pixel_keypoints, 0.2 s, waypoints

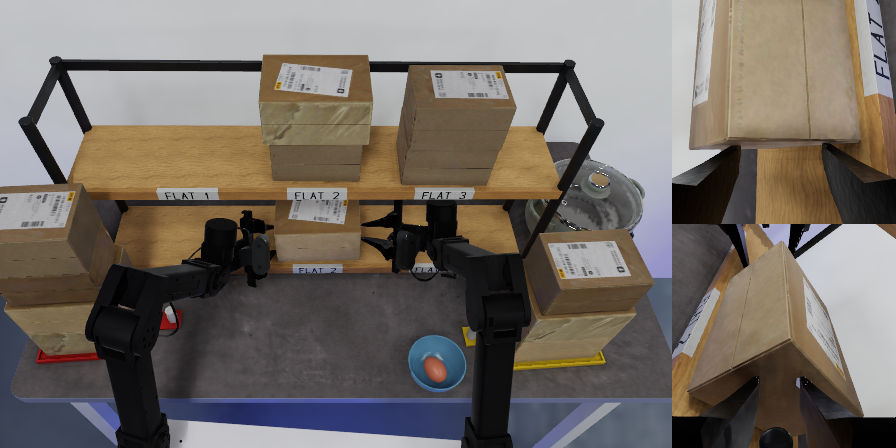R 67 18 1216, -92 -10 38, 1 -97 -24, 29. L -148 36 1223, 53 -26 81, 0 95 30, 58. Camera 1084, 2 -61 -79

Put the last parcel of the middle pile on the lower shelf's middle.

R577525504526530500525504502 L405549499444552496443500493
